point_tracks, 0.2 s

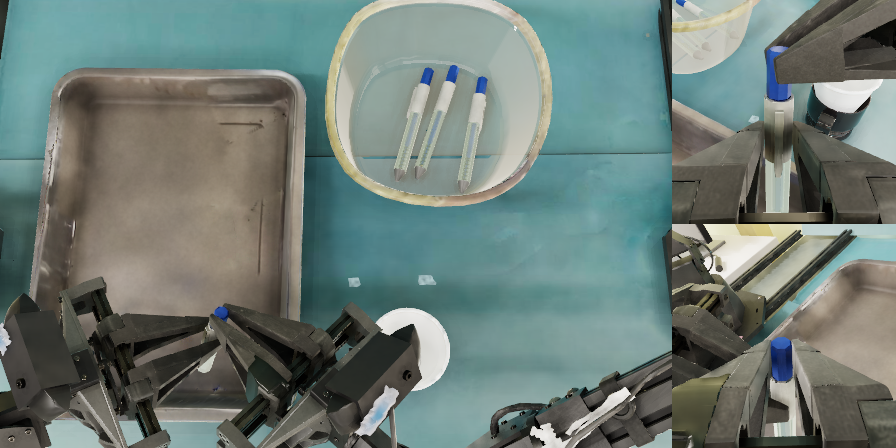R -90 79 600, -75 -59 31, 65 -55 52, 11. L -110 97 634, 85 -30 44, 46 82 -33, 14. Camera 812, 0 -26 -97
0: (335.0, 417.0, 0.562)
1: (213.2, 331.3, 0.592)
2: (240.2, 308.4, 0.608)
10: (71.5, 389.9, 0.581)
11: (217.6, 352.3, 0.628)
12: (202.1, 318.6, 0.640)

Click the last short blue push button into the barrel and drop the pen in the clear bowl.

0: (333.9, 420.4, 0.565)
1: (217.5, 332.0, 0.599)
2: (235.1, 317.1, 0.609)
10: (70.6, 390.3, 0.580)
11: (214.2, 345.9, 0.629)
12: (205.0, 325.7, 0.635)
